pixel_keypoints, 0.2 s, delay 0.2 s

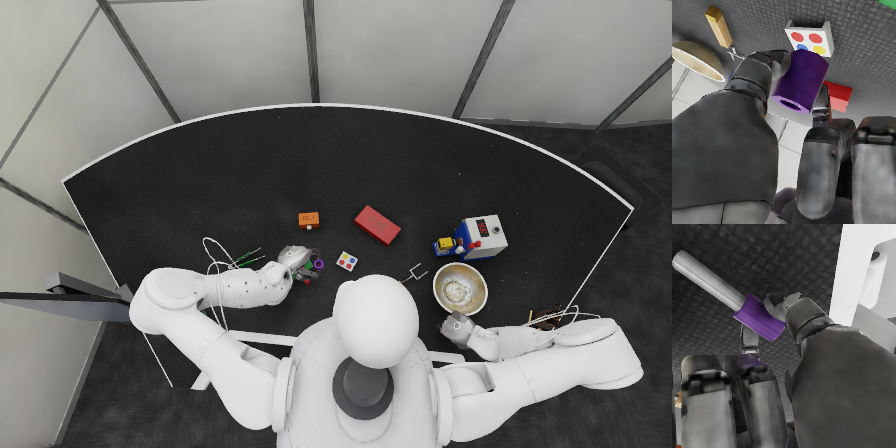R 383 372 1211, 13 29 95, 62 73 -31, 19, tips -49 -83 194, -48 -110 195, -28 -79 95, -8 -80 88, 11 -86 81. L -62 147 1215, 48 34 81, -1 -92 39, 29, tips -49 80 190, -49 121 192, -26 85 90, -5 87 85, 13 92 75. Camera 1293, 0 -40 -92

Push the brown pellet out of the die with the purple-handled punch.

R617661500607656498613666501t500500500i500500500 L486533554502543546501558552t500500500
